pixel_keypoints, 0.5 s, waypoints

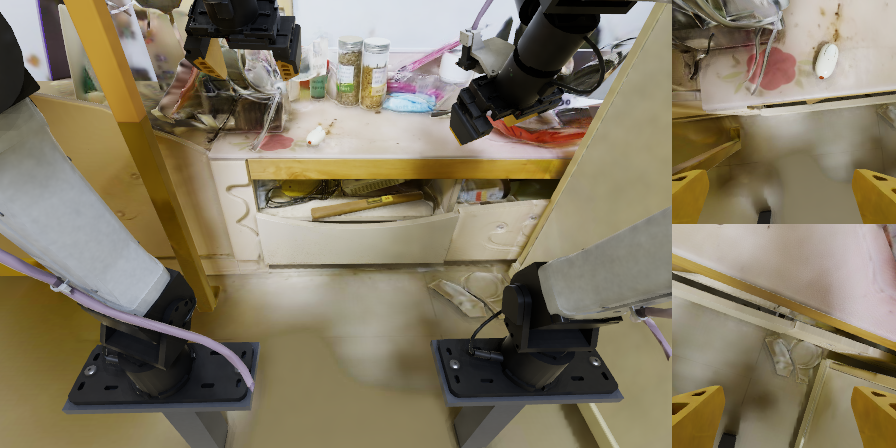R 230 -147 514, -1 32 95, 92 -37 14, 73. L -116 -214 473, 3 35 94, 100 6 -5, 82. Camera 589, 1 -75 -66

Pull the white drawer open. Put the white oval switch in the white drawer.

R631406683597475651618427649 L430211661480318614425308631
